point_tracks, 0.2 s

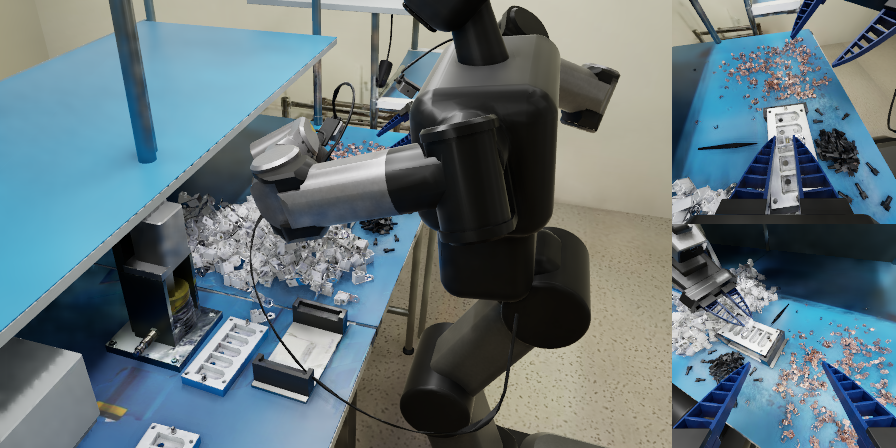R 123 -200 1475, -80 55 23, -11 -52 85, 102. L -2 -103 1397, 34 17 92, 89 25 -38, 24. Camera 755, 0 -84 -54
0: (427.0, 113.8, 1.447)
1: (390.6, 152.9, 1.423)
2: (381.8, 133.0, 1.527)
10: (315.7, 166.5, 1.286)
11: (343.4, 181.9, 1.389)
12: (326.6, 177.7, 1.405)

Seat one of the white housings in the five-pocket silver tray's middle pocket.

10: (316.2, 169.3, 1.290)
11: (342.5, 184.1, 1.394)
12: (328.5, 180.6, 1.408)
